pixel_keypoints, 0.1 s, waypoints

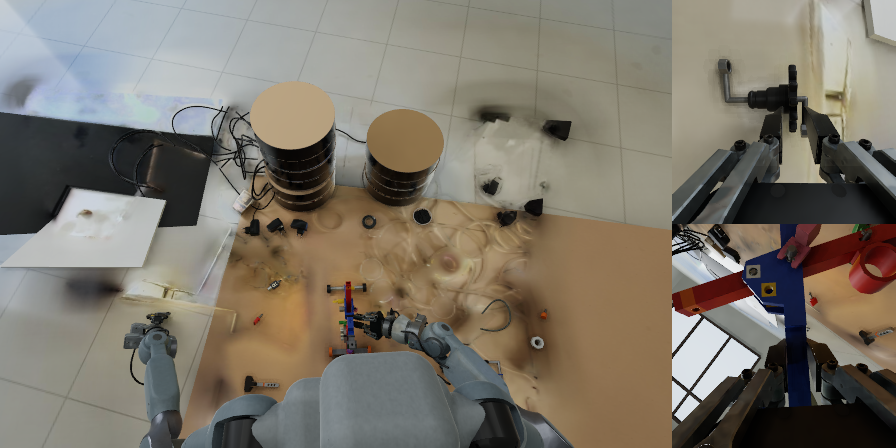R 45 317 1274, -88 -8 48, 4 97 24, 18. L -669 359 1426, -41 -7 91, 13 -99 -2, 20. Camera 1517, 0 -40 -92

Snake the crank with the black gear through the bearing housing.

R547652500513637501514645498 L322656508323632508321652508
